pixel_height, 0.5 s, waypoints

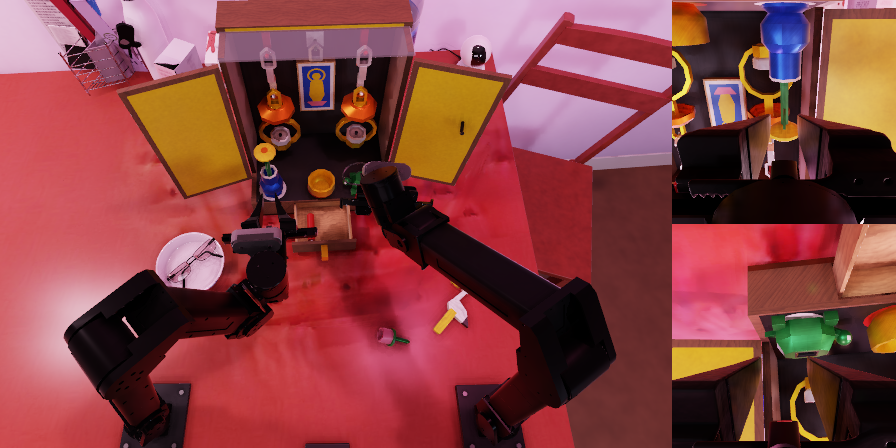R 105 743 421, -5 69 73, -100 -7 0, 38. L -112 710 384, -9 0 100, -100 0 -9, 23. Camera 861, 2 90 43, 100 -2 0

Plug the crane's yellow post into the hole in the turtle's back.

R420254077440527517499 L269199151500500500501
